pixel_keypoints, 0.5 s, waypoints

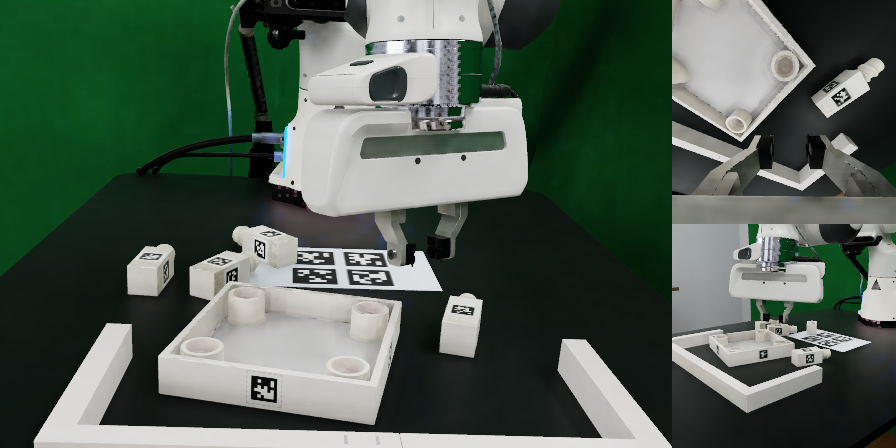R 68 18 603, 0 98 18, 84 -10 54, 26. Camera 289, 5 -96 -28

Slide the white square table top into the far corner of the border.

R397332508369551544420555503
